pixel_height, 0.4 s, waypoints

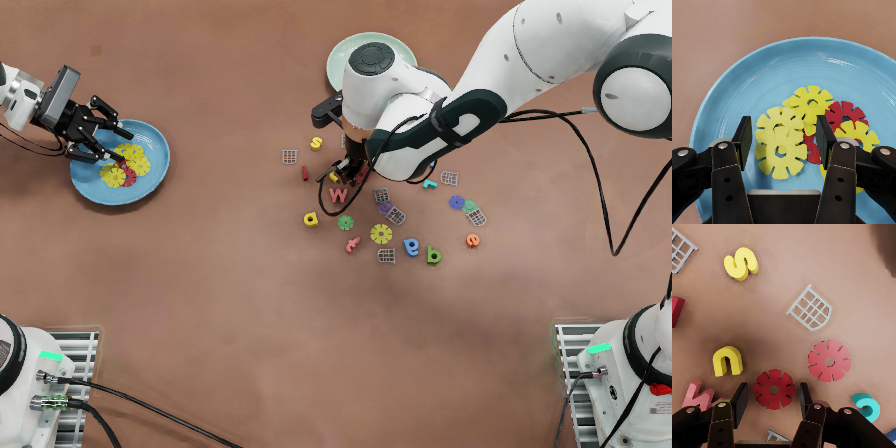R 58 1074 606, 0 100 1, 78 0 63, 53. L -427 1052 654, 77 62 -16, -20 0 -98, 53. Camera 1083, 0 91 42, 100 0 0

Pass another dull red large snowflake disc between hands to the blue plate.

R362174011500499500459 L124147031500500500501
